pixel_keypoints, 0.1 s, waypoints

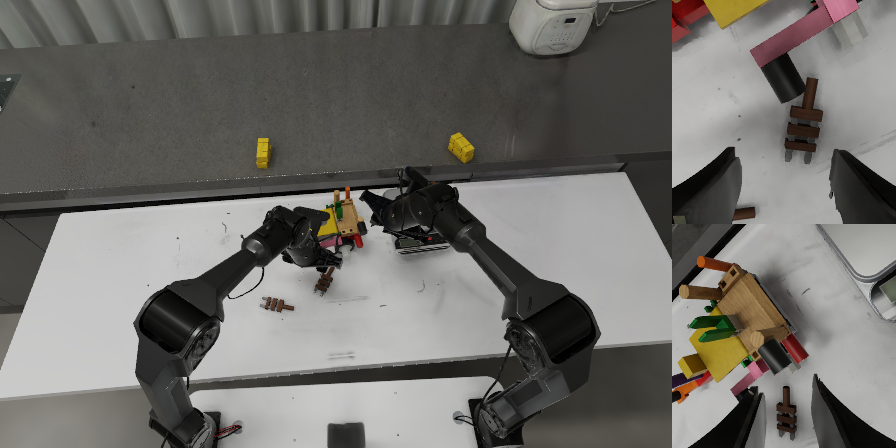R 96 -2 888, -30 16 94, 81 56 17, 25. L -54 93 934, 14 39 91, 93 25 -25, 49. Camera 933, -2 -53 -85

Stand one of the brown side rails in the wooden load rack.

R575492497537500492553525491 L477549521498587517470567519
